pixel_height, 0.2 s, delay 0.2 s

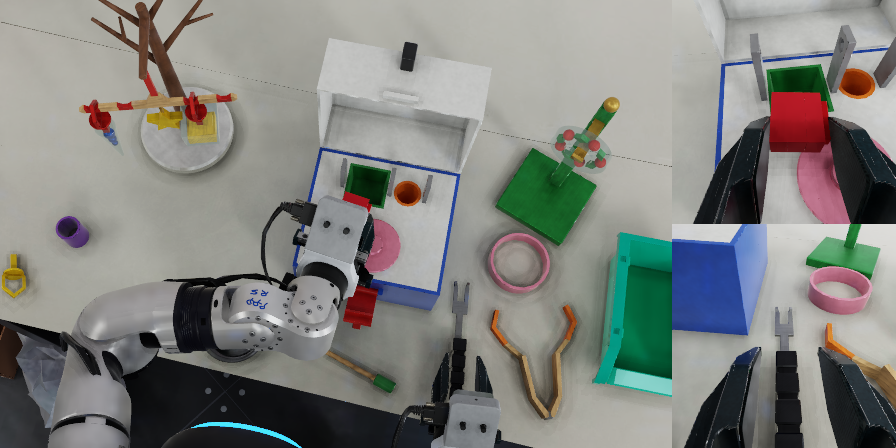R 143 889 121, 11 28 95, 99 -1 -12, 32. L 17 826 278, 28 50 82, 95 1 -33, 32. Camera 946, 0 95 31, 100 0 0

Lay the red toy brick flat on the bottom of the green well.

R462366057500500500501 L356213125502499499468
